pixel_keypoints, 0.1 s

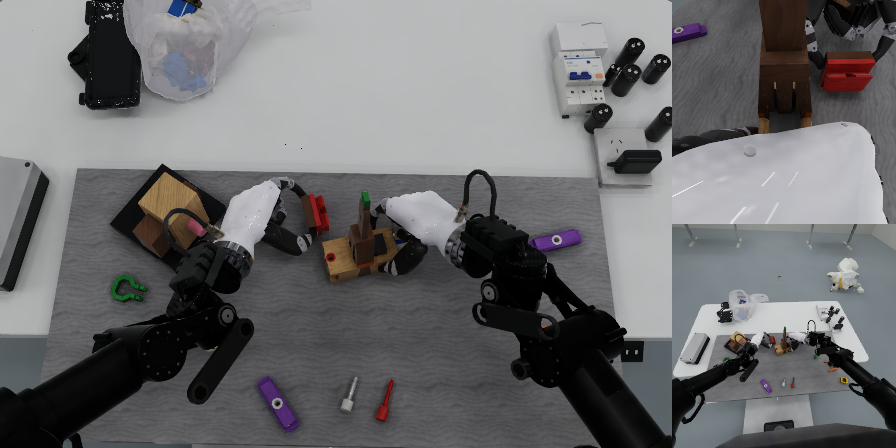R 58 35 962, -74 41 53, -23 -90 36, 49, tips -57 106 187, -62 177 204, -63 120 151, -83 124 141, -103 129 132. L -40 -13 974, 84 -1 54, -23 -91 34, 49, tips 36 105 188, 38 188 198, 43 127 147, 64 131 139, 85 135 132. Camera 977, 0 -36 -93

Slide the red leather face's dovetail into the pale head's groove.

R612484500544546510540527491i500500500m500500500 L396498505472487496474506513i500500500m500500500
